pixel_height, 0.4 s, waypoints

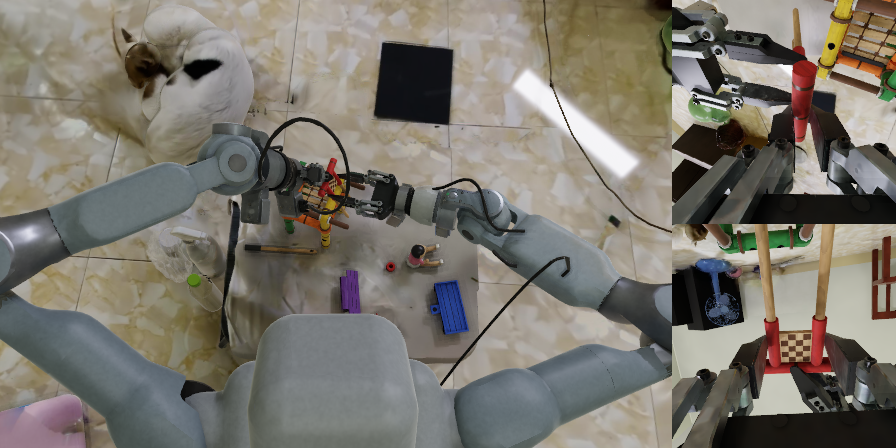R 4 999 458, -94 18 29, -31 -5 -95, 46. L -15 969 464, 49 81 32, -87 42 25, 13. Camera 1285, 0 94 35, 100 0 0

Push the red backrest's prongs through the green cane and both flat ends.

R337187286500500500510 L326177315500499499491
